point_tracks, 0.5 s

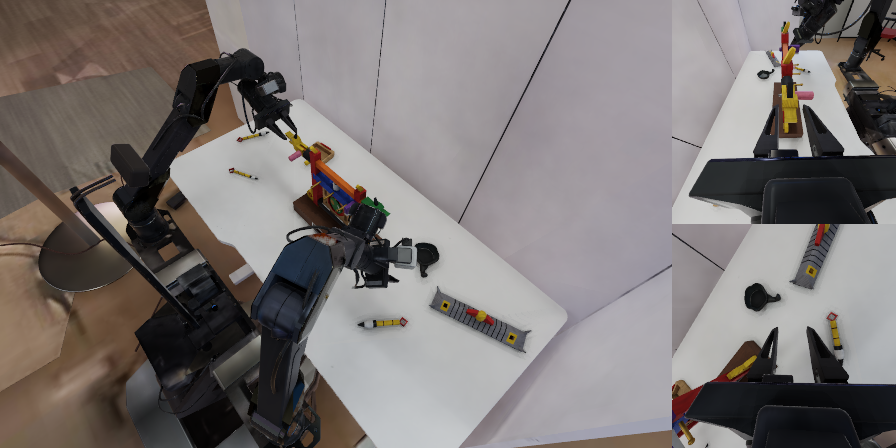R 138 111 841, 64 33 70, -10 93 -34, 40. L -128 -248 970, 64 74 -20, -75 55 -36, 35. Camera 900, 0 -57 -82
0: (365.0, 258.0, 0.757)
1: (395.3, 259.1, 0.851)
2: (394.1, 283.9, 0.831)
10: (262.2, 103.1, 0.994)
11: (280.6, 137.5, 0.960)
12: (296.7, 128.3, 0.980)

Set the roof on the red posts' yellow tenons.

0: (396.7, 266.3, 0.778)
1: (426.4, 275.4, 0.861)
2: (422.3, 299.3, 0.836)
10: (262.2, 103.1, 0.994)
11: (280.4, 137.6, 0.960)
12: (296.8, 128.2, 0.980)
